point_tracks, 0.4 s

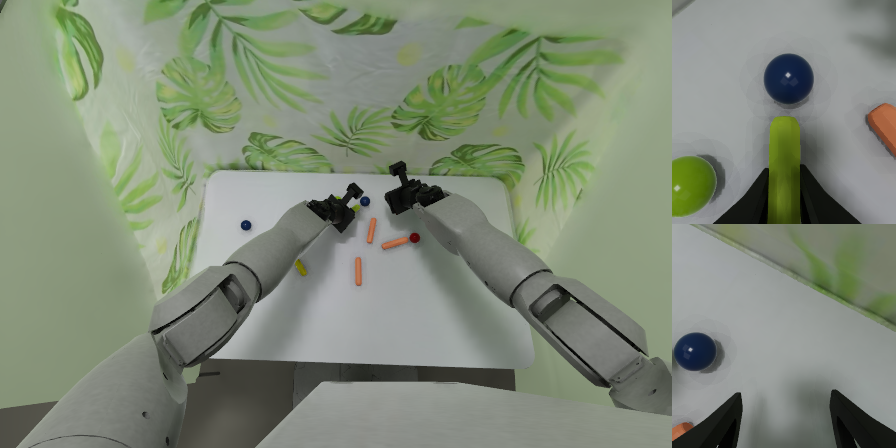R 182 -92 1033, -28 -18 94, 88 -44 18, 55. L 42 -36 1056, 46 -6 88, 66 69 -30, 18. Base. Head 0 66. Camera 984, -1 -39 -92
0: (413.9, 198.6, 0.920)
1: (384.3, 199.4, 1.026)
2: (404.7, 189.3, 1.040)
10: (331.2, 214.1, 0.950)
11: (353.2, 216.9, 1.051)
12: (345.1, 208.8, 1.062)
base: (0.000, 0.000, 0.000)
head: (0.000, 1.154)

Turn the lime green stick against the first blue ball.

0: (413.9, 198.6, 0.920)
1: (384.1, 199.5, 1.026)
2: (404.9, 189.2, 1.040)
10: (332.8, 214.5, 0.956)
11: (353.3, 216.0, 1.058)
12: (347.9, 210.6, 1.066)
